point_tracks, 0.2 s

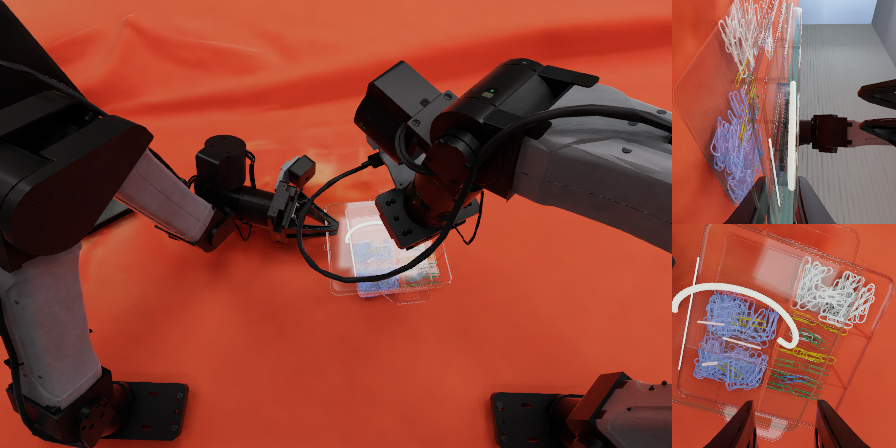R 101 3 472, -2 29 96, 90 -41 14, 31. L -10 4 557, 97 26 -3, 8 -38 -92, 15. Camera 565, -1 -40 -92
0: (437.4, 192.8, 0.357)
1: (394.4, 233.9, 0.469)
2: (427.6, 218.4, 0.476)
10: (256.5, 206.9, 0.560)
11: (330.2, 222.1, 0.541)
12: (328.9, 230.3, 0.573)

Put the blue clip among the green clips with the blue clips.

0: (440.9, 188.5, 0.358)
1: (397.5, 236.9, 0.465)
2: (423.7, 214.3, 0.478)
10: (252.7, 200.5, 0.543)
11: (328.6, 216.3, 0.528)
12: (327.5, 223.6, 0.554)
